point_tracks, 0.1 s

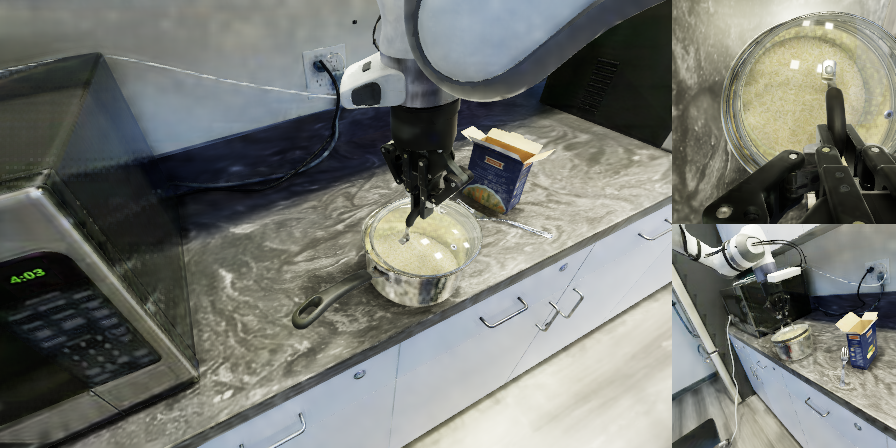R 123 -25 464, 18 69 70, 60 49 -64, 14. Camera 466, -8 -74 -67
0: (423.3, 131.4, 0.380)
1: (413.4, 201.2, 0.475)
2: (431.7, 212.1, 0.453)

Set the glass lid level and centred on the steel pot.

0: (420.7, 138.9, 0.392)
1: (411.1, 209.0, 0.481)
2: (421.4, 215.6, 0.469)
